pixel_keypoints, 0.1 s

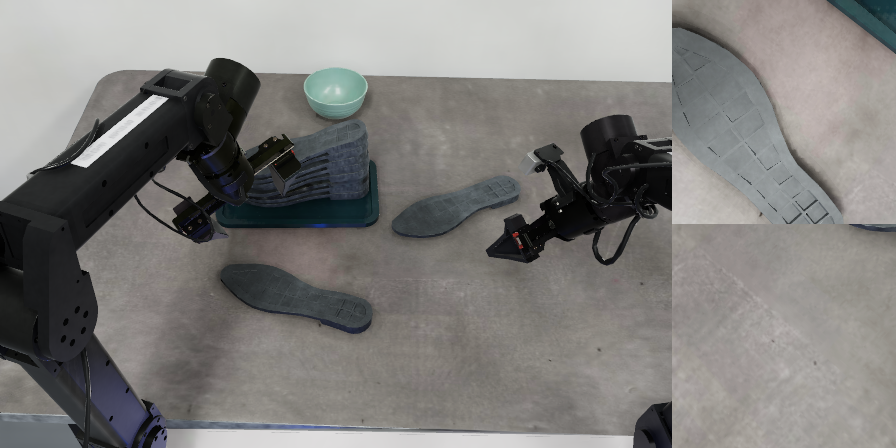R 243 25 935, -56 37 74, 71 -26 66, 87. L -109 -17 892, 18 41 90, 80 -59 11, 86. Camera 822, 0 -68 -73

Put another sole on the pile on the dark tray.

R770477483674533507729505491 L407413504463450505403535487
